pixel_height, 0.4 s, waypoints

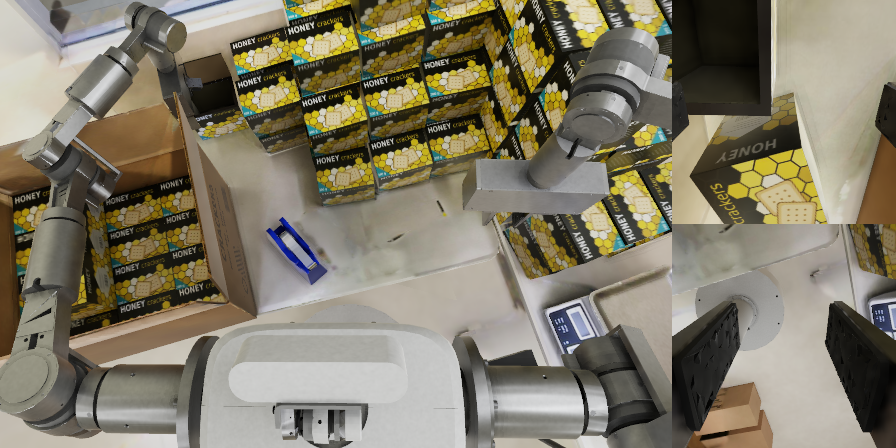R 235 720 227, 0 100 0, 100 0 -6, 41. L -429 1006 625, -4 100 -2, 28 -1 -96, 93. Camera 1179, -5 95 29, 100 5 0

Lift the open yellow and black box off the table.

R501216462501500500499 L194125170477499481501
